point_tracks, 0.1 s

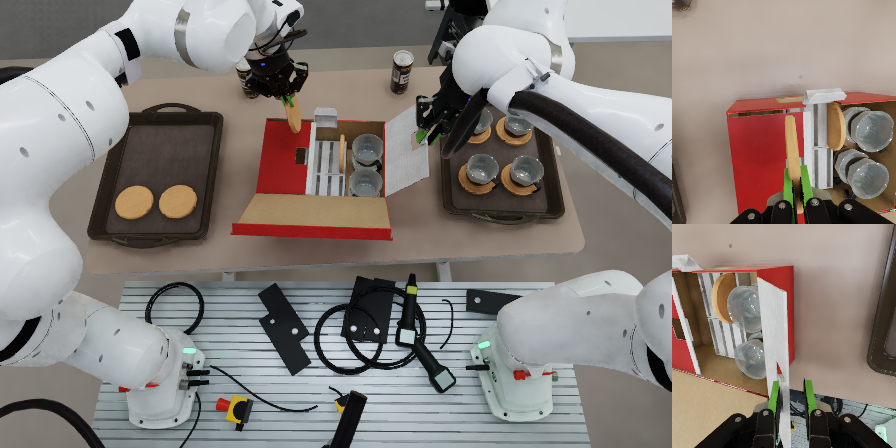R 190 -183 894, -34 48 81, 94 17 29, 25. L -101 -261 900, 20 38 90, 98 -11 -17, 8. Camera 959, -1 -42 -91
0: (459.3, 95.3, 0.797)
1: (417.2, 134.2, 0.888)
2: (436.0, 139.2, 0.901)
10: (268.4, 58.6, 0.791)
11: (294.6, 99.0, 0.897)
12: (281.9, 101.1, 0.902)

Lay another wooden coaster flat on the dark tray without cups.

0: (459.3, 95.4, 0.797)
1: (417.3, 134.3, 0.888)
2: (435.9, 139.2, 0.901)
10: (245.5, 61.3, 0.798)
11: (276.8, 99.4, 0.903)
12: (268.1, 101.6, 0.908)
